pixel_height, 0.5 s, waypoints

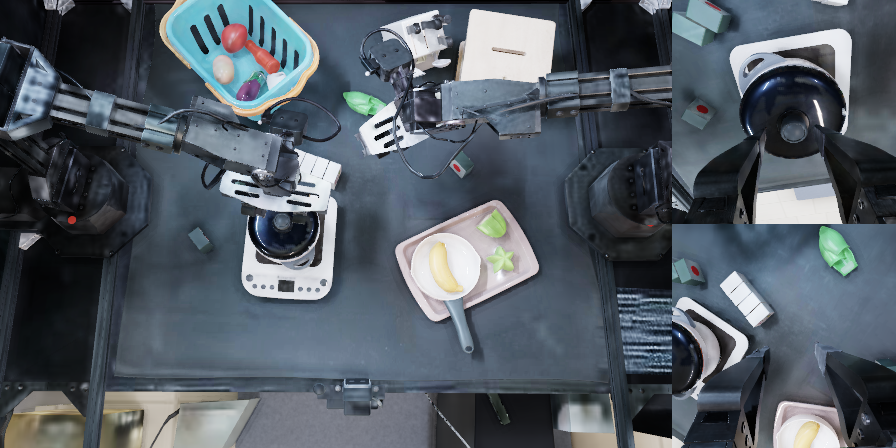R 63 836 377, -34 91 24, 85 18 50, 39. L -95 864 259, -4 100 1, 98 4 -17, 40. Camera 1000, -1 96 27, 100 1 0

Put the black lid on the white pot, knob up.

R381135164500500500499 L250182171500500498501
